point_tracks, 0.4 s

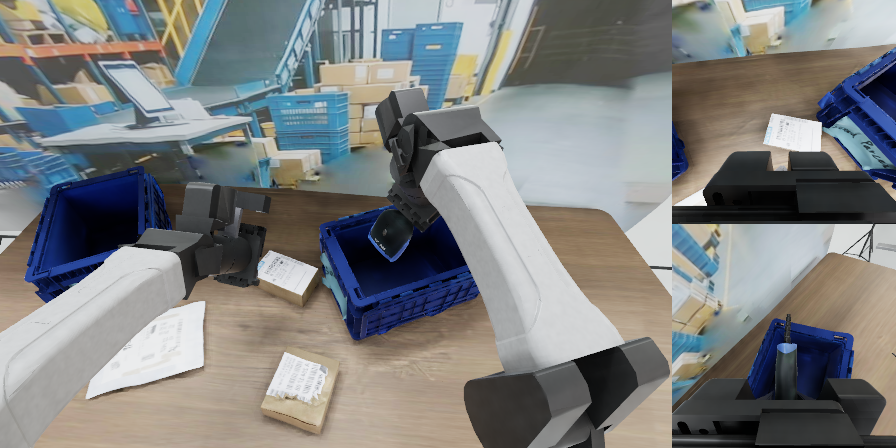R 134 -11 559, 38 14 91, 62 69 -37, 28. L -153 98 598, 17 8 98, 97 17 -18, 0. Camera 607, -1 -70 -71
0: (398.9, 204.0, 0.450)
1: (403.3, 208.5, 0.568)
2: (422.8, 227.4, 0.550)
10: (220.0, 283.5, 0.480)
11: (258.7, 277.7, 0.597)
12: (248.7, 275.6, 0.600)

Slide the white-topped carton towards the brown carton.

0: (385.8, 217.8, 0.486)
1: (399.8, 227.3, 0.598)
2: (406.6, 235.3, 0.590)
10: (231.5, 257.8, 0.538)
11: (268.0, 256.3, 0.653)
12: (259.3, 253.8, 0.657)
